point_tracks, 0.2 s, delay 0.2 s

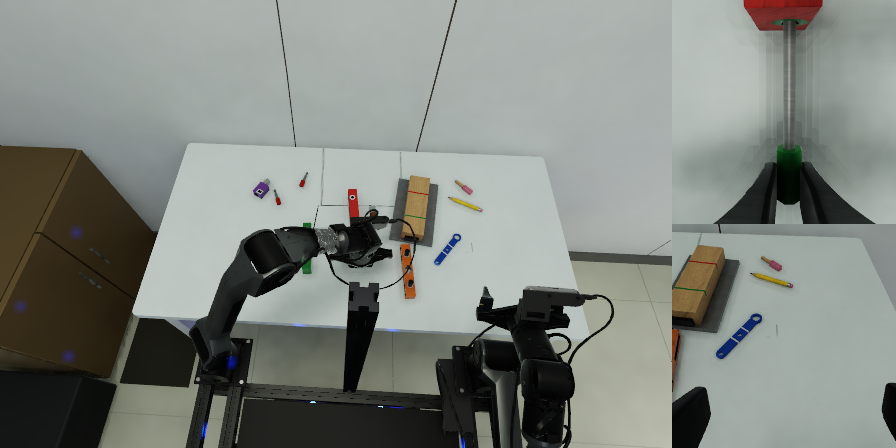R 367 148 810, 16 -42 89, 99 5 -15, 100. L 64 107 1073, 1 38 93, 100 -4 1, 13. Camera 1016, -1 -49 -87
0: (528.8, 334.1, 0.703)
1: (482.5, 292.9, 0.819)
2: (543.3, 297.5, 0.801)
10: (361.4, 248.9, 0.962)
11: (365.0, 262.6, 1.073)
12: (353.2, 263.1, 1.073)

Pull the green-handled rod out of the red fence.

0: (528.8, 334.1, 0.703)
1: (482.5, 292.8, 0.819)
2: (543.4, 297.5, 0.801)
10: (361.9, 257.5, 0.953)
11: (363.2, 270.8, 1.064)
12: (355.9, 271.1, 1.064)
